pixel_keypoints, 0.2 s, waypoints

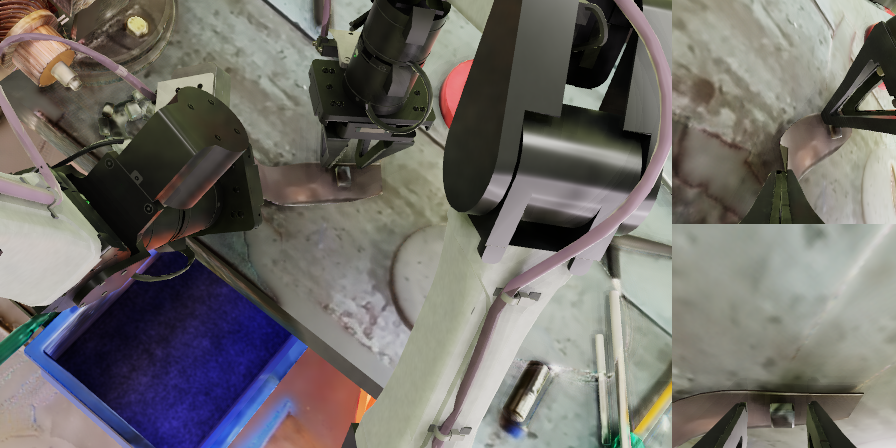R 8 -64 810, -28 58 77, 94 1 33, 29. L -78 -40 752, 39 -20 90, 91 -8 -41, 0. Camera 707, 32 -36 -88

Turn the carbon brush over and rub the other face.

R548264507483412499537415500 L333467500420429500400433500
